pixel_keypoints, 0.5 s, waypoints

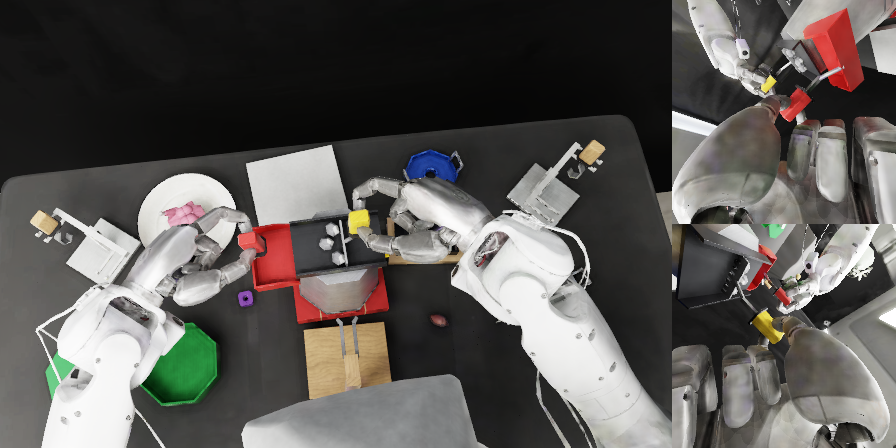R 31 -4 816, -86 20 47, 5 95 -30, 15, tips -38 -83 195, -37 -105 194, -19 -77 100, 0 -79 94, 19 -84 81. L -116 25 839, 90 -8 43, -25 -91 34, 15, tips -40 86 193, -39 109 194, -17 76 101, 2 78 95, 21 81 85. Camera 1073, 0 -32 -95

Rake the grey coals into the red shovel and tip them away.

R589470498504488496505509501i500500500 L324541500413517497416538503
